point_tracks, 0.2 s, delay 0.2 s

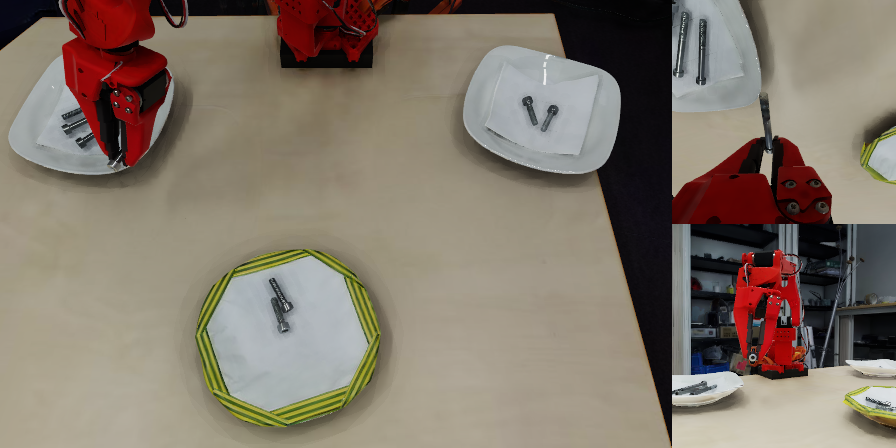R -167 -55 459, -24 69 69, 90 42 -9, 5. Camera 457, 0 -47 -88
0: (132.5, 21.4, 0.377)
1: (120.5, 151.1, 0.461)
2: (146.8, 163.3, 0.458)

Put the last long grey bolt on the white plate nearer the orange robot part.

0: (106.1, 4.9, 0.408)
1: (95.1, 124.0, 0.493)
2: (111.9, 136.1, 0.490)
